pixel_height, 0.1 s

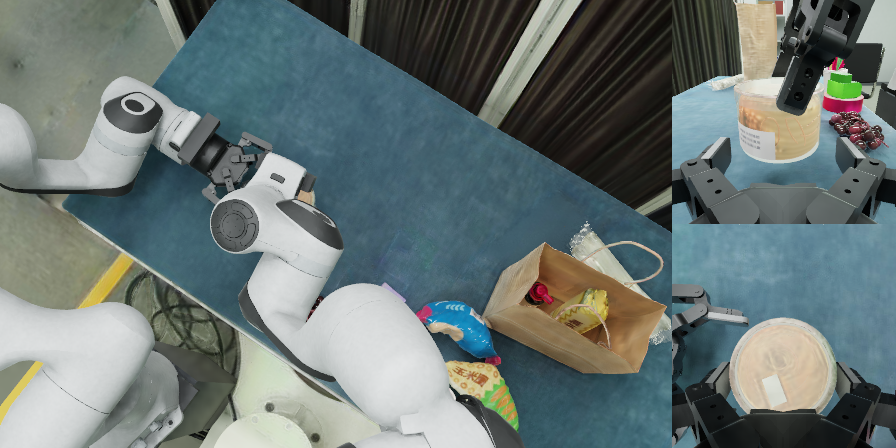R -79 1256 317, 16 93 33, 90 0 -44, 81. L -119 1295 344, 84 12 -54, -54 -1 -84, 85. Camera 1377, 0 98 22, 100 0 0

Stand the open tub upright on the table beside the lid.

R290203121500500500485 L270194083500500500501
